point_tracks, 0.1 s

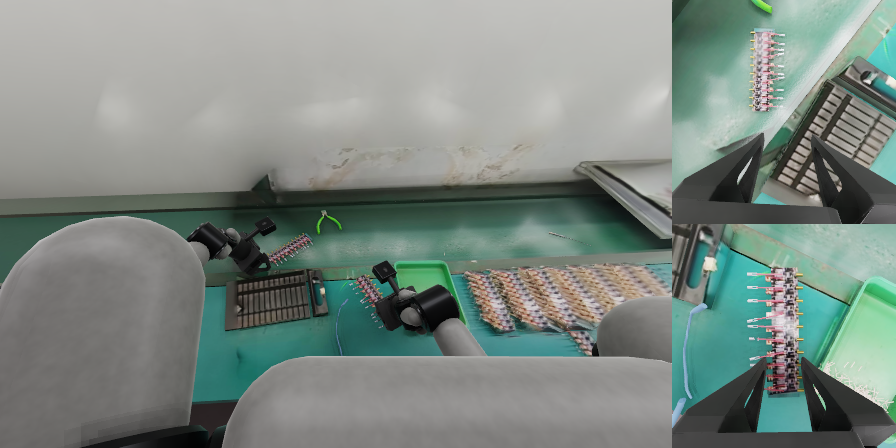R 129 218 692, -23 33 92, 88 -34 34, 42. L -215 107 782, 34 42 84, 64 55 -54, 59. Base. Camera 709, 1 -70 -72
0: (408.3, 306.7, 0.583)
1: (376.2, 314.6, 0.682)
2: (395.9, 303.8, 0.703)
10: (234.6, 246.4, 0.681)
11: (268.9, 269.6, 0.761)
12: (255.3, 252.7, 0.803)
base: (0.000, 0.000, 0.000)

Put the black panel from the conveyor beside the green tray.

0: (402.3, 323.5, 0.573)
1: (379.1, 325.1, 0.680)
2: (386.0, 322.3, 0.686)
10: (234.6, 246.4, 0.681)
11: (269.0, 269.7, 0.760)
12: (255.2, 252.5, 0.803)
